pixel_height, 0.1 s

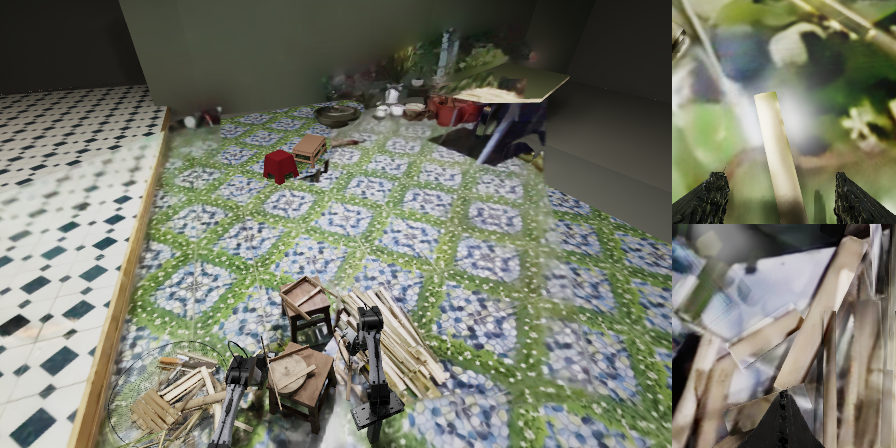R 71 1572 959, -41 83 38, 70 1 72, 0. L -345 1669 896, 18 74 64, 98 -8 -19, 53. Camera 1710, 0 61 80, 100 0 0

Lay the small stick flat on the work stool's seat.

R349347138499500500500 L275367025505488507501
